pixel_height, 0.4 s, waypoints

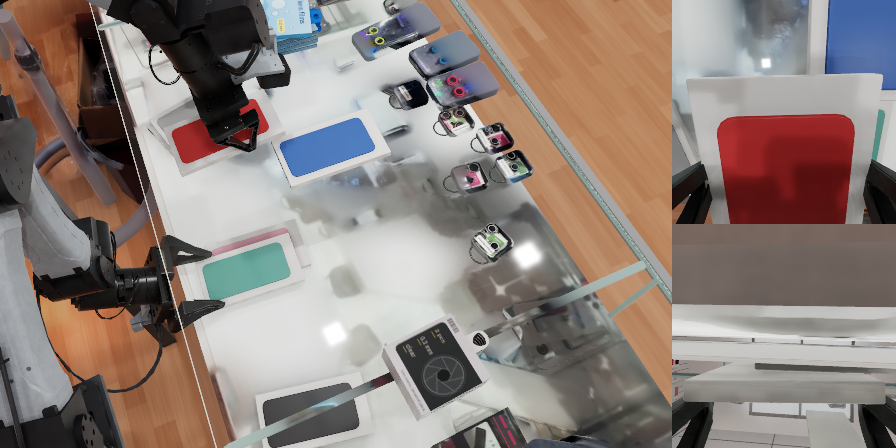R -201 844 340, 85 45 27, -32 4 95, 89. L -141 665 517, 24 97 4, 39 -6 -92, 90. Camera 874, 0 89 46, 100 0 0

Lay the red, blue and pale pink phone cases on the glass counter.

R216311042503508496486 L268092208501503503485
